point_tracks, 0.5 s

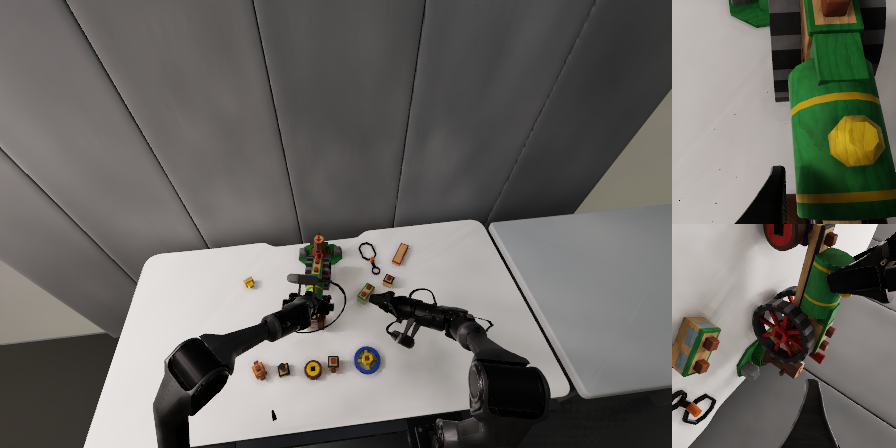R 116 215 884, -74 -3 67, -58 -46 -67, 45. L -72 230 977, 8 4 100, 99 6 -9, 69. Camera 1007, -3 -65 -76
0: (417.9, 311.7, 0.804)
1: (383.9, 305.7, 0.906)
2: (372.1, 298.6, 0.862)
10: (305.3, 308.5, 0.858)
11: (326.8, 300.9, 0.973)
12: (298.0, 298.4, 0.981)

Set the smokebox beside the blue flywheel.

0: (403.4, 324.7, 0.798)
1: (374.9, 319.3, 0.906)
2: (364.1, 304.5, 0.878)
10: (296.7, 301.1, 0.826)
11: (319.5, 291.0, 0.943)
12: (289.2, 290.0, 0.949)
